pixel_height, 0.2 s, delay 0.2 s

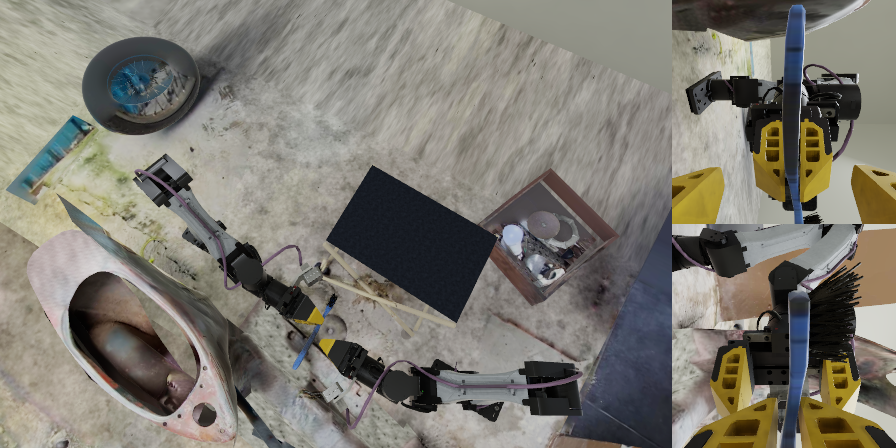R -39 1004 152, 86 0 -51, 0 -100 -1, 11. L -22 1007 96, -86 2 50, -3 -100 0, 66. Camera 1259, 0 93 35, 100 0 0

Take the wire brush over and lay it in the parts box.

R319320256500500500489 L320342254499500501489
